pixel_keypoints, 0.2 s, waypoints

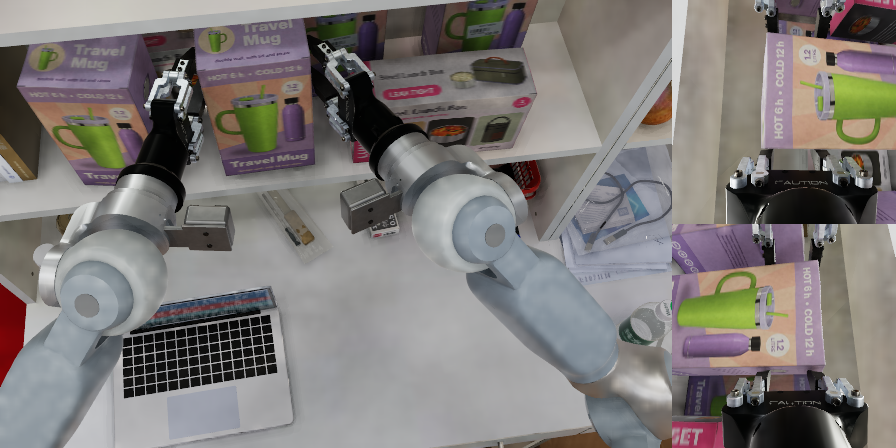R -29 -200 795, -52 -68 52, -2 -59 -81, 47. L -164 -181 780, 13 -80 58, 3 59 81, 46. Camera 1172, 0 -44 -90

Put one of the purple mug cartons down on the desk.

R525356489469296487466235491 L342395493377310491368251495
